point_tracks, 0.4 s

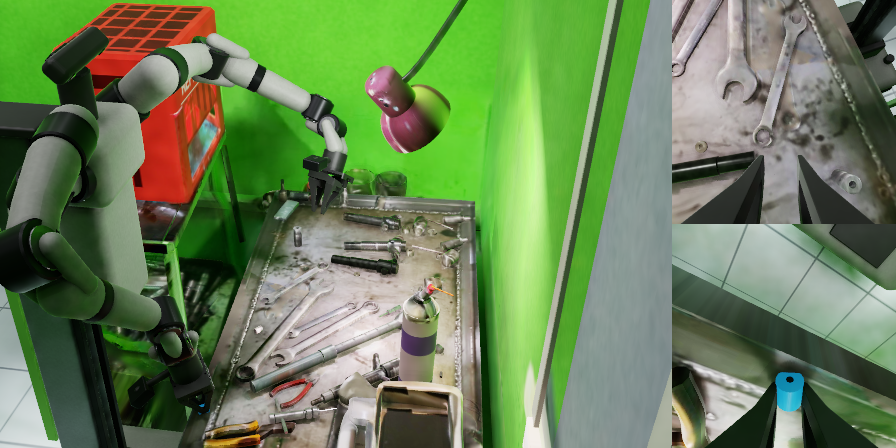R -248 336 1444, 20 78 59, -36 -50 79, 15. L -39 -37 1799, -29 96 -1, -87 -26 41, 21. Camera 1077, 0 -84 -54
0: (182.4, 361.1, 1.373)
1: (204.7, 411.6, 1.430)
2: (200.5, 398.7, 1.458)
10: (334.4, 158.4, 1.800)
11: (311.5, 205.7, 1.807)
12: (326.8, 210.2, 1.790)

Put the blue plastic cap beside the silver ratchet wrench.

0: (188.1, 338.3, 1.359)
1: (209.9, 390.3, 1.416)
2: (207.8, 378.6, 1.441)
10: (334.4, 158.4, 1.800)
11: (311.3, 205.6, 1.807)
12: (326.9, 210.2, 1.790)
